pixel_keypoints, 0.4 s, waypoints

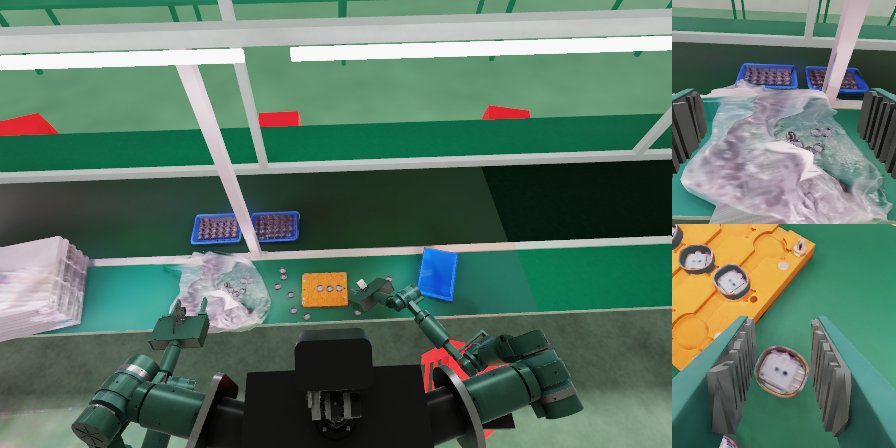R 85 264 1494, -39 0 92, 80 -50 34, 28. L -477 261 1226, -3 -57 82, 100 -7 -1, 80. Camera 1440, -1 -57 -82

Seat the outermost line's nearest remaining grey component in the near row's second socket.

R510609495493607494496602489 L346661500371616500343619500
